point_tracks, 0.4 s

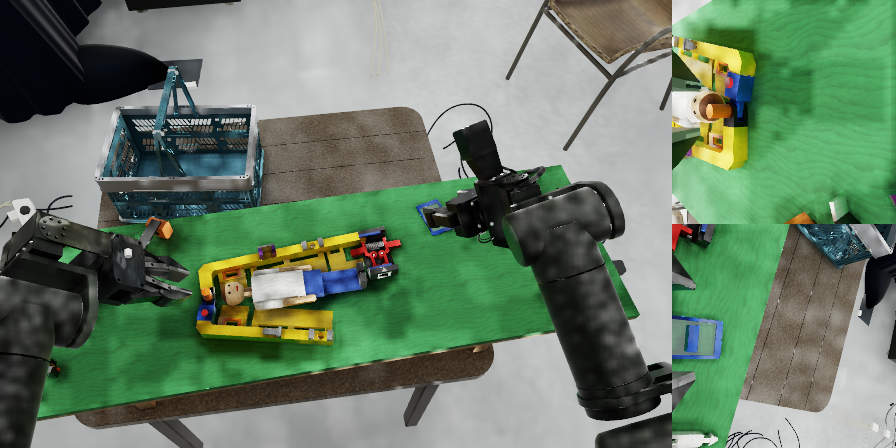R 184 -29 881, -30 -8 95, 88 -40 24, 62. L -239 92 791, 62 29 73, -25 -81 54, 27. Camera 937, 0 -55 -84
0: (486.5, 211.0, 0.767)
1: (425.0, 216.5, 0.871)
2: (465.9, 197.3, 0.891)
10: (102.8, 266.1, 0.704)
11: (176.5, 271.4, 0.804)
12: (179.2, 298.6, 0.778)

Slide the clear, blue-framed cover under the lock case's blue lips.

0: (483.3, 207.0, 0.774)
1: (425.2, 211.1, 0.882)
2: (467.5, 196.1, 0.899)
10: (103.1, 266.1, 0.704)
11: (176.7, 271.1, 0.804)
12: (179.4, 298.9, 0.778)
